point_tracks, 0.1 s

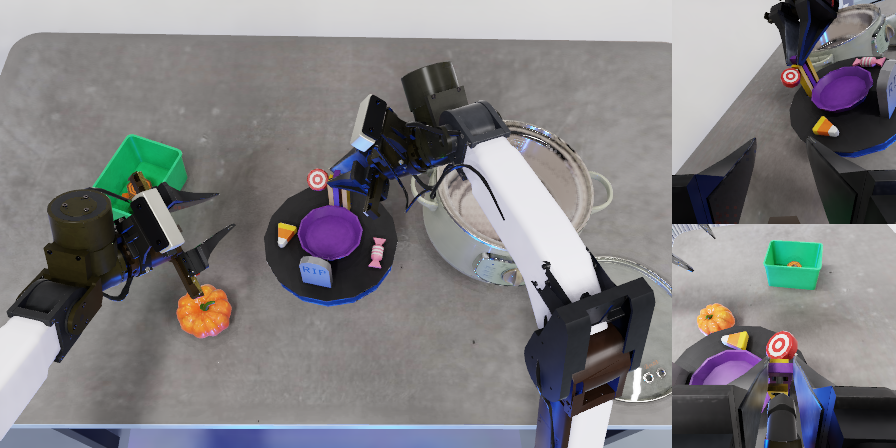R 1 -64 825, -75 21 62, 21 -82 53, 19. L -152 -14 779, 69 -36 62, 45 89 1, 42. Camera 904, 1 -48 -88
0: (410.3, 151.7, 0.750)
1: (333.9, 188.0, 0.815)
2: (339.9, 165.7, 0.835)
10: (133.5, 249.7, 0.705)
11: (228.9, 234.9, 0.780)
12: (206.8, 191.9, 0.779)

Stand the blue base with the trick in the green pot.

0: (431.1, 140.2, 0.724)
1: (351.2, 168.2, 0.795)
2: (355.3, 156.9, 0.806)
10: (133.5, 249.6, 0.705)
11: (229.0, 235.2, 0.780)
12: (206.7, 191.5, 0.779)
